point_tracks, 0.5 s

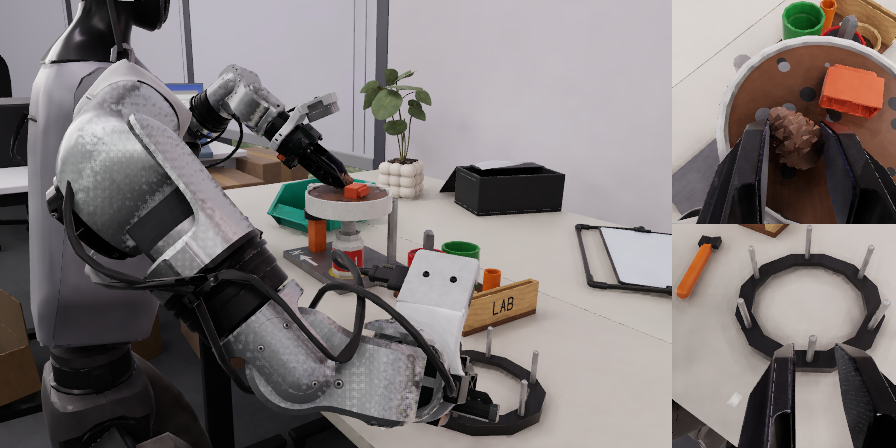R 97 129 486, 39 25 89, 89 13 -43, 21. L 7 -65 838, 74 67 3, -22 29 -93, 26. Camera 327, 0 -96 -29
0: (410.7, 374.8, 0.379)
1: (426.9, 370.7, 0.495)
2: (474.4, 382.5, 0.477)
10: (279.6, 124.6, 0.834)
11: (337.4, 183.3, 0.816)
12: (344.1, 176.6, 0.859)

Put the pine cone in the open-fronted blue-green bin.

0: (410.7, 374.8, 0.379)
1: (426.2, 370.5, 0.495)
2: (475.2, 382.7, 0.477)
10: (288.4, 107.5, 0.857)
11: (347.2, 162.7, 0.863)
12: (348.0, 160.5, 0.882)
